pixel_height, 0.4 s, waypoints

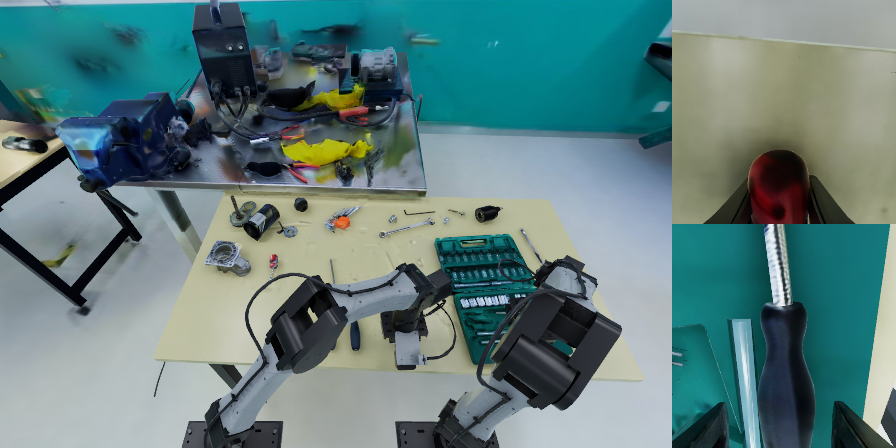R 421 757 324, 3 100 2, 4 2 -100, 52. L 140 792 326, 0 100 -5, -100 0 -4, 26. Camera 809, -2 74 68, 100 3 0

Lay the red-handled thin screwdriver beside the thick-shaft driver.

R516336043498499499501 L400340017500500500474
